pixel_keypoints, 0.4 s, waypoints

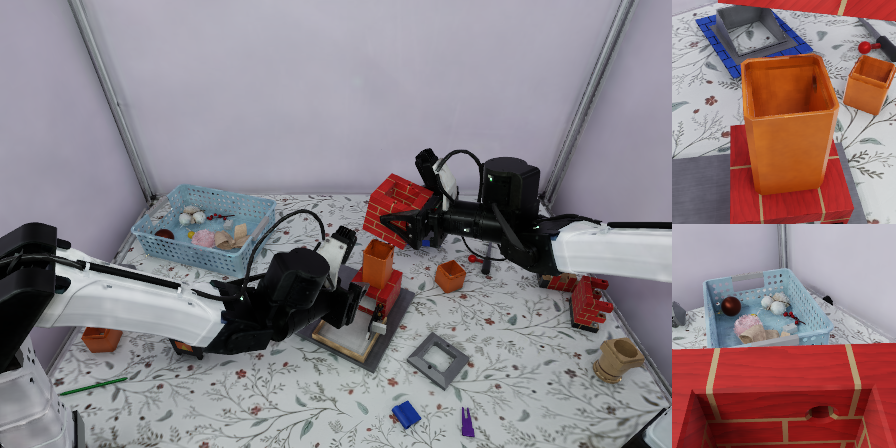R 110 -27 689, -83 -17 53, 53 -53 66, 82. L 21 99 685, 56 -17 81, 80 38 -47, 63. Camera 678, -1 -77 -64

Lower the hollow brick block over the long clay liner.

R618500526541511526560473517 L470619500533602498493568502
